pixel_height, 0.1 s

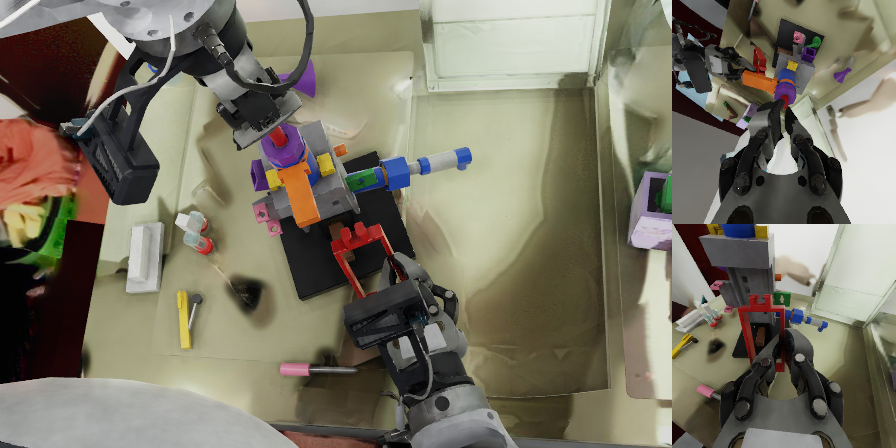R -106 711 213, -31 13 94, 95 -3 32, 4. L -179 510 285, 4 100 -2, -58 4 82, 0. Camera 847, -21 92 34, 97 23 0

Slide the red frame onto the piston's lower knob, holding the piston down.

R378255137517500507496 L266118337500500500500
